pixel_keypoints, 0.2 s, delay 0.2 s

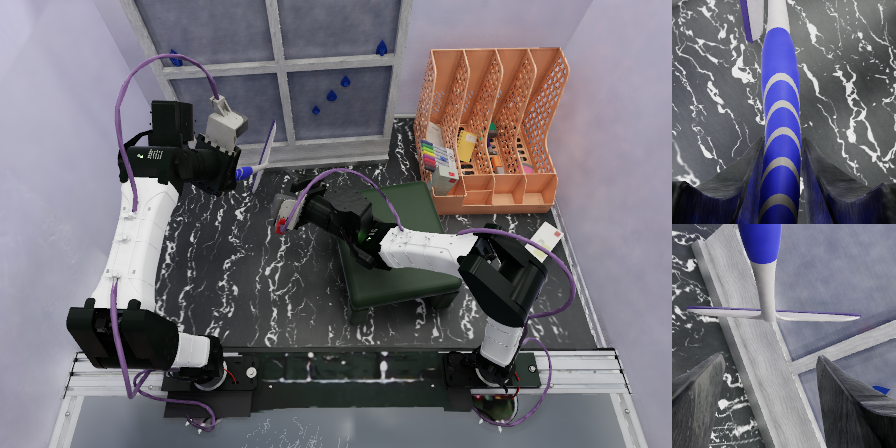R -107 -81 867, -84 -45 30, 33 -86 -38, 52. L -220 -89 834, 33 -14 93, 85 48 -23, 18. Camera 936, 0 -50 -87

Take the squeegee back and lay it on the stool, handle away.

R495480493443466492452417486 L356438491401438491395432487
